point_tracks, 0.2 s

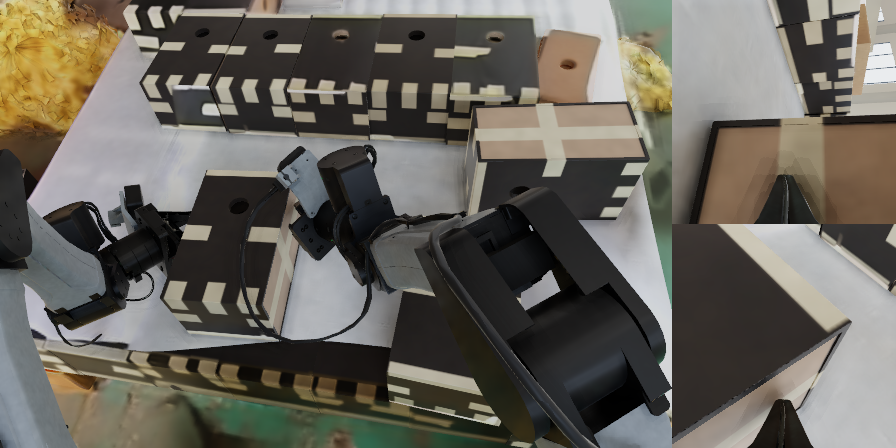R -51 -23 747, -53 -19 83, 68 -68 28, 0. L -205 -11 786, 71 -47 52, 14 -63 -76, 0. Camera 659, -11 -58 -81
0: (345.5, 223.9, 0.648)
1: (296.2, 213.0, 0.744)
2: (305.8, 203.8, 0.750)
10: (131.1, 256.6, 0.724)
11: (202.4, 212.8, 0.778)
12: (203.2, 221.2, 0.794)

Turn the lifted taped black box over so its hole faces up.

0: (359.6, 244.1, 0.643)
1: (306.3, 235.9, 0.739)
2: (315.2, 226.1, 0.745)
10: (112.6, 258.2, 0.716)
11: (186.3, 213.7, 0.769)
12: (187.3, 221.9, 0.785)
